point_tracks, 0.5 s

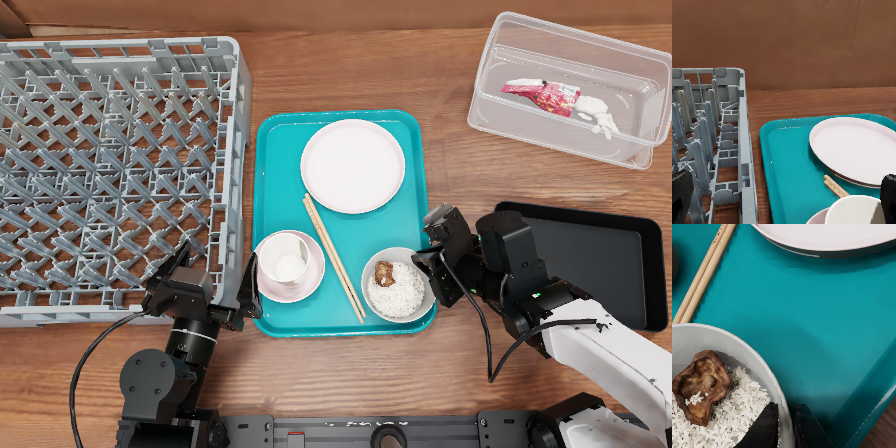R 135 56 761, -56 -15 82, 74 -55 40, 7. L -156 43 640, 20 -90 39, 98 17 -13, 88. Camera 788, -2 -33 -94
0: (480.5, 277.1, 0.662)
1: (414.6, 263.6, 0.755)
2: (425.7, 254.0, 0.766)
10: (190.8, 344.9, 0.593)
11: (258.0, 263.1, 0.633)
12: (182.3, 249.1, 0.647)

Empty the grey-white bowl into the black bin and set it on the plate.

0: (486.2, 270.4, 0.634)
1: (418.1, 254.0, 0.727)
2: (426.7, 246.5, 0.735)
10: (190.8, 344.9, 0.593)
11: (258.0, 263.0, 0.632)
12: (182.3, 249.0, 0.647)
